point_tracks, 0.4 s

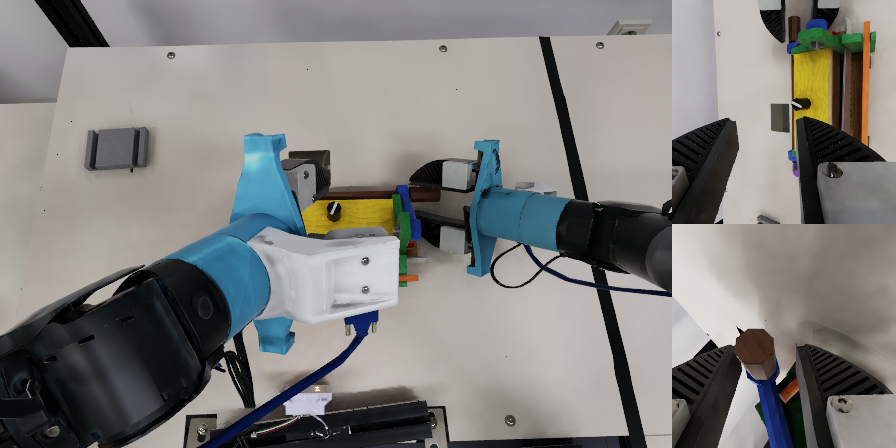R 111 -34 627, -67 -19 71, 2 96 28, 39. L -18 -8 427, 33 -27 91, 2 96 28, 39. Camera 619, 0 -34 -94
0: (502.7, 214.3, 0.542)
1: (420.0, 176.7, 0.619)
2: (418.6, 219.6, 0.635)
10: (251.7, 259.9, 0.319)
11: (317.4, 246.0, 0.436)
12: (315.5, 183.1, 0.419)

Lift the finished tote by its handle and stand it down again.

0: (504.7, 208.9, 0.544)
1: (422.8, 185.5, 0.628)
2: (422.3, 200.1, 0.634)
10: (251.7, 259.9, 0.319)
11: (317.4, 246.2, 0.436)
12: (315.5, 182.9, 0.419)
